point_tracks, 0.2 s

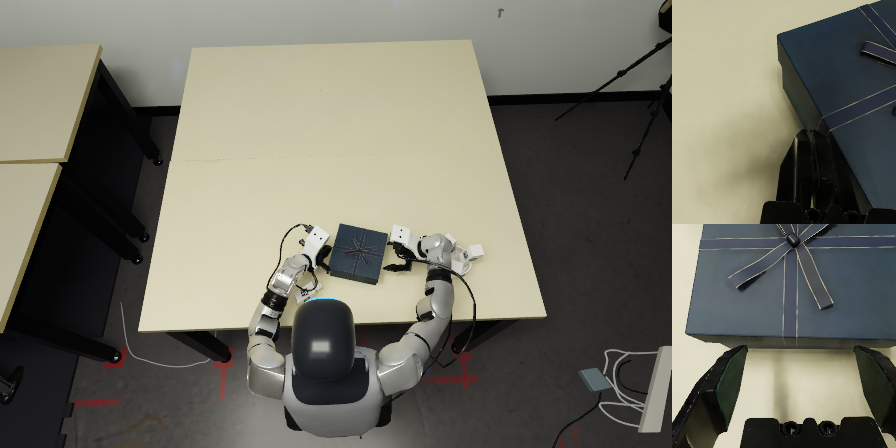R 153 93 1188, -70 20 69, 21 -86 46, 73. L -20 73 1212, 54 -27 80, 76 56 -33, 0. Camera 1171, -1 -46 -89
0: (422.6, 249.2, 1.106)
1: (385.6, 270.0, 1.166)
2: (390.4, 241.5, 1.210)
10: (305.1, 262.0, 1.116)
11: (331.8, 250.1, 1.208)
12: (326.7, 246.2, 1.215)

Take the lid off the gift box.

0: (418.1, 250.0, 1.113)
1: (382.3, 271.1, 1.176)
2: (387.0, 243.2, 1.219)
10: (310.2, 264.0, 1.120)
11: (335.6, 251.4, 1.213)
12: (330.5, 247.5, 1.219)
